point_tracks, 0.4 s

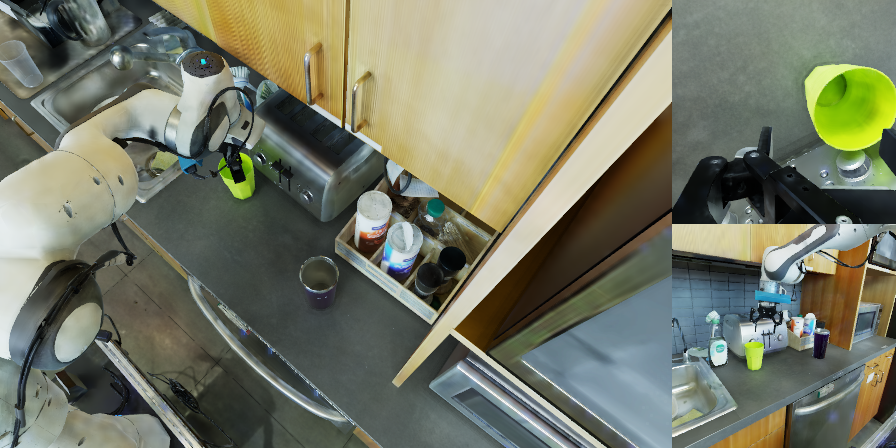R -239 -137 1060, -4 39 92, -34 -87 35, 79. Camera 1181, 1 -46 -89
0: (226.2, 137.8, 0.950)
1: (240.9, 183.8, 1.043)
2: (230.1, 149.4, 1.077)

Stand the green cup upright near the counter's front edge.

0: (228.7, 146.0, 0.981)
1: (240.7, 183.1, 1.081)
2: (234.2, 162.5, 1.102)
